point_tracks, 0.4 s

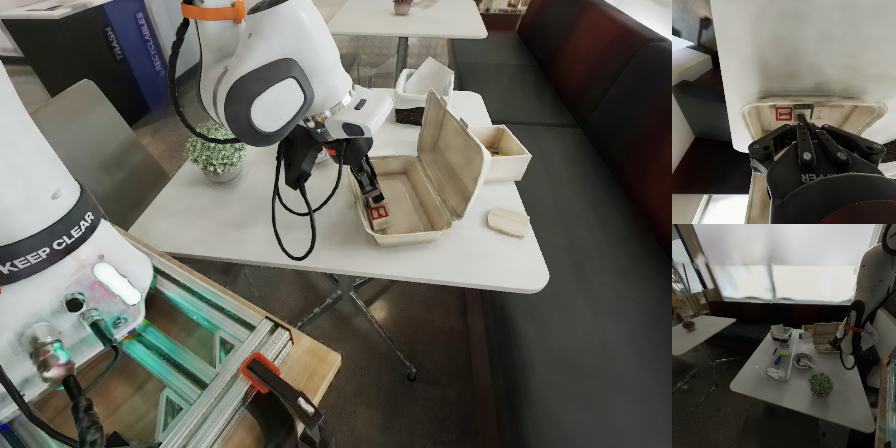R 76 -52 610, 43 60 68, -13 -70 70, 0. Camera 442, -2 -71 -70
0: (351.1, 147.3, 0.528)
1: (378.2, 199.6, 0.602)
2: (375.8, 192.6, 0.617)

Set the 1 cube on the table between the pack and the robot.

0: (350.8, 128.1, 0.521)
1: (374.6, 193.5, 0.581)
2: (367.5, 173.9, 0.625)
